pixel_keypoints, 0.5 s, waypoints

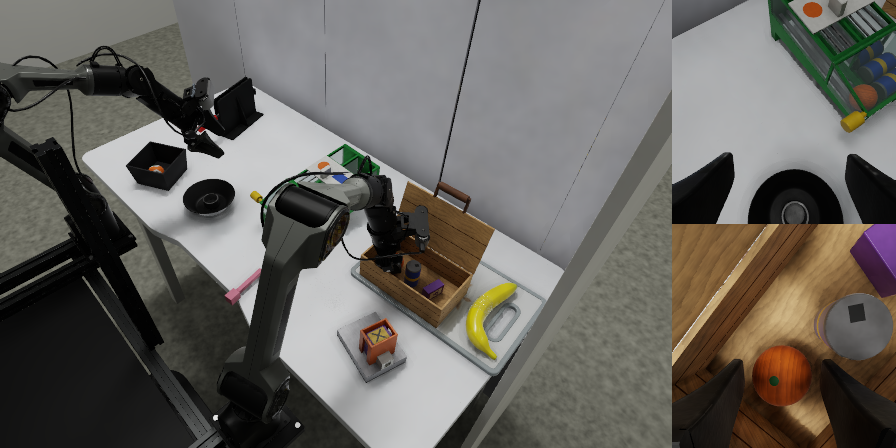R 130 74 1009, 33 59 73, -6 79 -61, 52. L -271 -192 1069, 63 47 62, 14 72 -68, 79. Camera 836, 0 -69 -73

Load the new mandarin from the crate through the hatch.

R546505504561536500560570507 L339328500382397498384357502
